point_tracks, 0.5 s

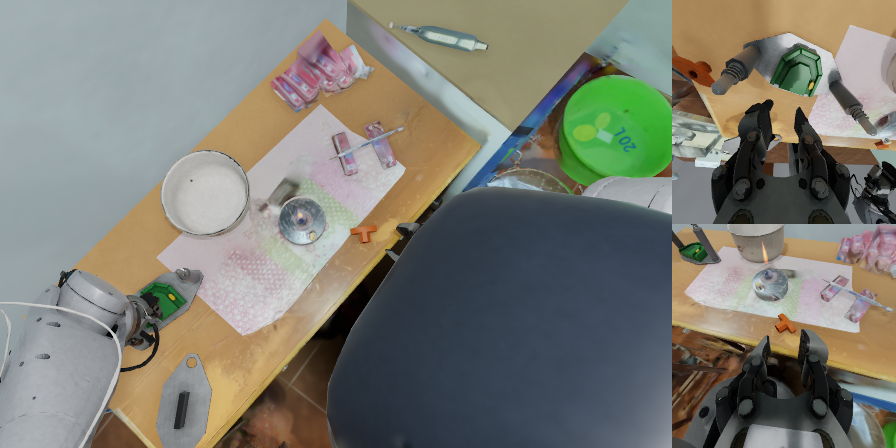R 106 32 940, -81 -32 49, 46 -87 18, 39. L -315 164 891, 0 20 98, 53 -83 17, 26. Camera 1087, 0 -20 -98
0: (457.4, 266.0, 0.881)
1: (388.1, 256.3, 0.935)
2: (402.5, 227.3, 0.945)
10: (121.2, 319.8, 0.773)
11: (157.5, 309.5, 0.895)
12: (141.3, 333.0, 0.887)

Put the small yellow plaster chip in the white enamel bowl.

0: (471.3, 271.3, 0.941)
1: (406.7, 257.1, 0.997)
2: (421.9, 231.5, 1.007)
10: (140.0, 305.8, 0.790)
11: (178.1, 305.0, 0.909)
12: (152.9, 312.9, 0.906)
